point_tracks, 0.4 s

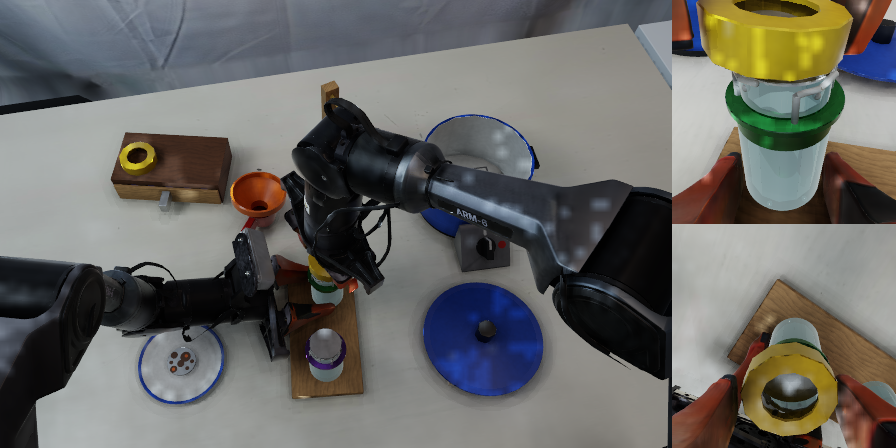R -8 40 720, -5 47 88, 60 72 -35, 49. L -24 88 785, 91 -4 42, 26 83 -50, 41. Camera 743, 0 -52 -86
0: (333.6, 207.8, 0.614)
1: (312.3, 236.1, 0.733)
2: (347.0, 278.7, 0.708)
10: (227.6, 299.8, 0.735)
11: (323.8, 312.8, 0.770)
12: (312.1, 271.3, 0.801)

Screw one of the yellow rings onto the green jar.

0: (332.4, 208.6, 0.613)
1: (308.8, 245.4, 0.725)
2: (349.4, 269.8, 0.713)
10: (227.7, 299.9, 0.735)
11: (322.9, 309.4, 0.772)
12: (313.0, 274.4, 0.798)
